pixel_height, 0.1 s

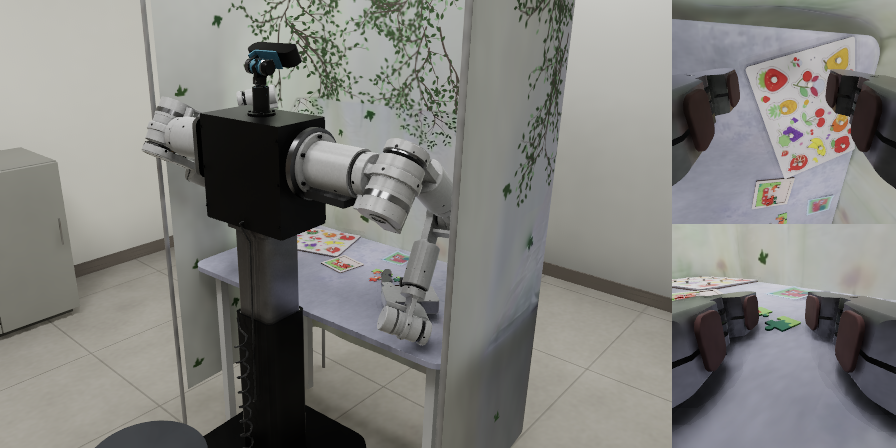R 206 851 1850, -4 9 100, 100 4 4, 61. L -237 752 2179, 17 97 20, 64 -26 73, 102. Camera 869, 0 34 94, 100 0 0

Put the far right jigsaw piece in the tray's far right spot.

R399274018500500500496 L272213117500500500500
